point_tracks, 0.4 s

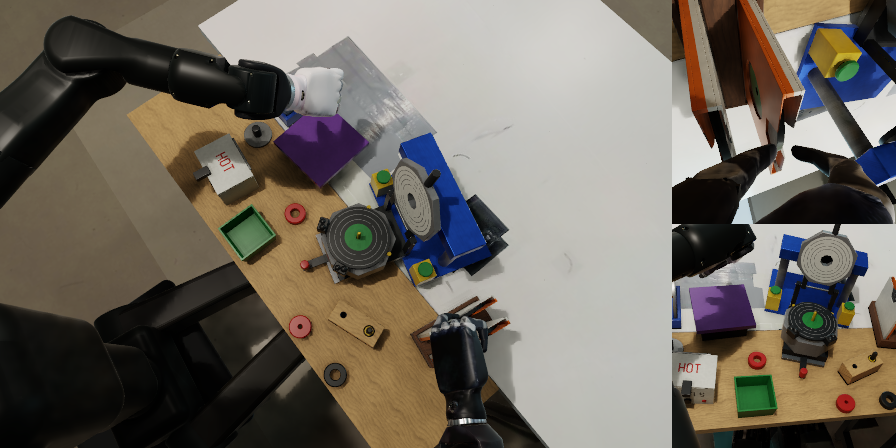R 205 161 759, 32 -33 89, -55 -83 -11, 10, tips -19 90 179, -20 122 189, -27 87 128, -44 92 126, -64 97 121. L -44 -226 851, -26 -26 93, 96 6 28, 46, tips -2 96 165, -4 162 168, 13 111 115, 30 104 112, 46 110 111. Camera 917, -1 -27 -96
0: (453.1, 364.7, 0.652)
1: (464.2, 328.4, 0.760)
2: (454.7, 313.7, 0.757)
3: (-0.019, 0.090, 0.179)
4: (-0.020, 0.122, 0.189)
5: (-0.027, 0.087, 0.128)
6: (-0.044, 0.092, 0.126)
7: (-0.064, 0.097, 0.121)
10: (328.5, 103.8, 0.740)
11: (329.5, 104.9, 0.860)
12: (295.4, 100.2, 0.842)
13: (-0.002, 0.096, 0.165)
14: (-0.004, 0.162, 0.168)
15: (0.013, 0.111, 0.115)
16: (0.030, 0.104, 0.112)
17: (0.046, 0.110, 0.111)

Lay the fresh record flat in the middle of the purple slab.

0: (455.3, 364.7, 0.644)
1: (468.5, 328.5, 0.751)
2: (457.1, 310.7, 0.747)
10: (343.0, 120.1, 0.704)
11: (351.6, 117.1, 0.823)
12: (313.8, 109.3, 0.810)
